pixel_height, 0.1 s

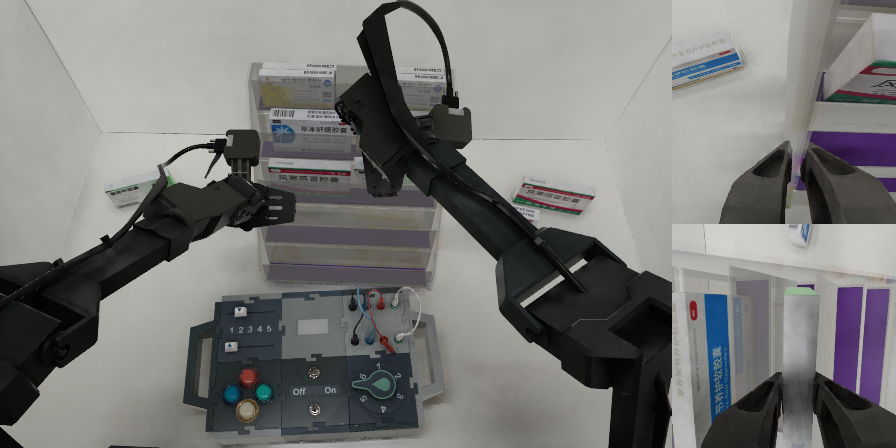R 84 607 452, 26 93 27, -3 29 -96, 17. L -134 711 430, 4 88 48, 100 -2 -5, 4. Camera 862, 0 87 50, 100 0 0

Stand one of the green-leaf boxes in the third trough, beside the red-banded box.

R394169236498500498495 L258213149499500500496
